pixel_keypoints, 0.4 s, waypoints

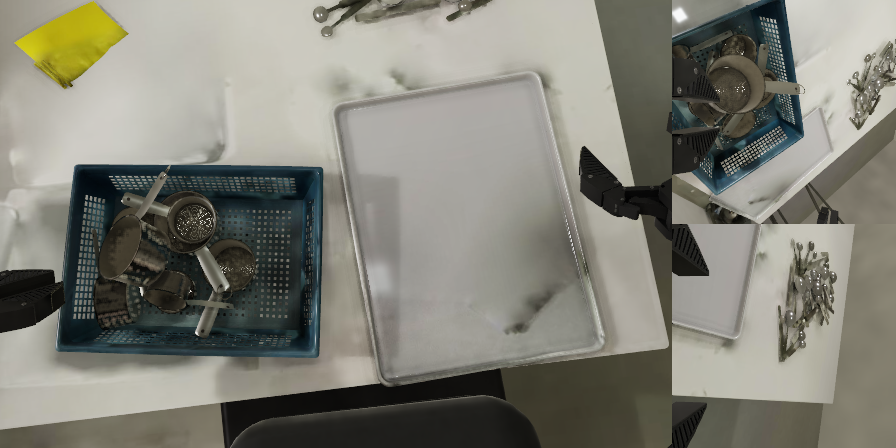R 341 -113 740, -27 -64 72, 93 -36 3, 108. L -324 73 687, 75 -22 63, 66 40 -64, 25. Camera 862, -4 -19 -98

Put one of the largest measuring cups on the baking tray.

L170573568287571570270546571
